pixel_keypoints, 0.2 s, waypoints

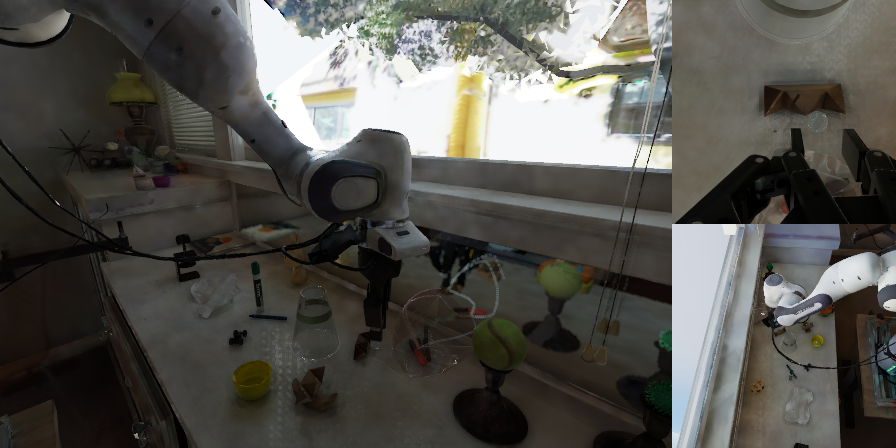R 77 190 595, 3 96 29, 31 -29 91, 34. Camera 396, -2 -96 -28

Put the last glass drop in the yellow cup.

R544568508540670510545647501
